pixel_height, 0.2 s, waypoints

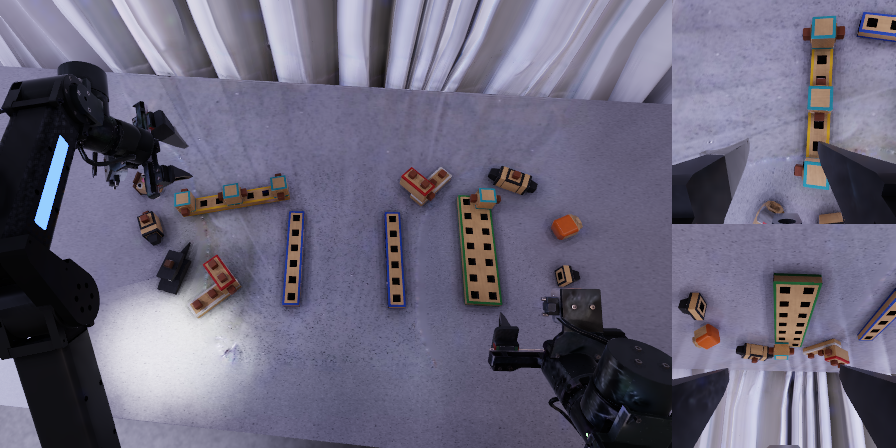R 270 560 106, 2 68 73, -100 1 3, 83. L -287 578 399, 41 87 28, 24 19 -95, 59. Camera 709, -2 91 42, 100 2 0

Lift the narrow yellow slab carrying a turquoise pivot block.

R533319153502500500501 L194175096488502505501
